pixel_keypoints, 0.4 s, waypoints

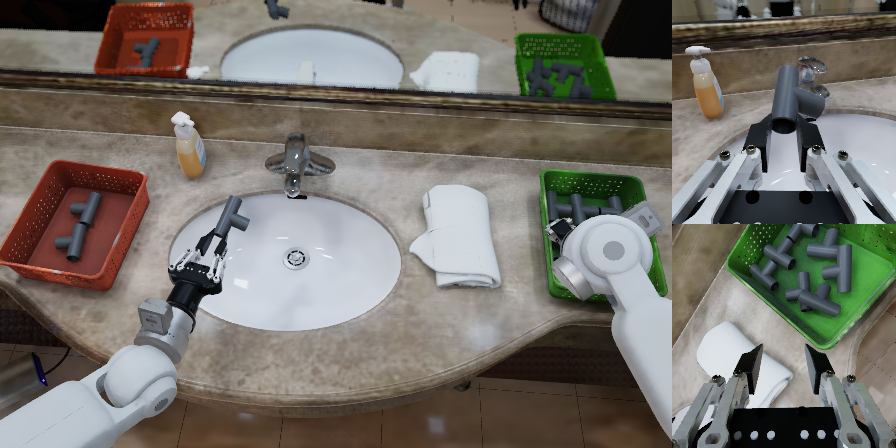R 383 37 977, 20 0 98, 54 84 -11, 46. L -206 19 1019, 26 -71 66, 96 23 -12, 23. Camera 1001, 0 -56 -83

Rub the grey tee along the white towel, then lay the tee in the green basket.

R708567465667519463686575479 L414603486458537485448528483
